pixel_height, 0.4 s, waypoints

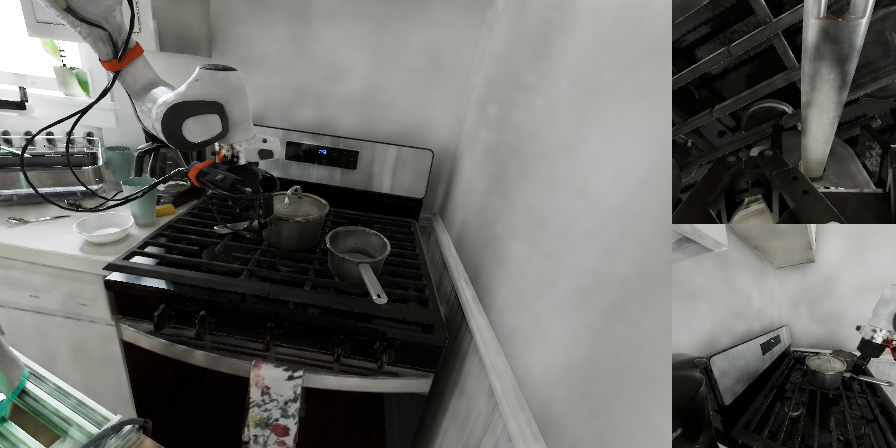R -158 345 721, 15 97 22, -82 0 57, 59. Camera 473, 5 41 91, 99 -12 0

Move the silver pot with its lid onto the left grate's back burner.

R259228109500496500501
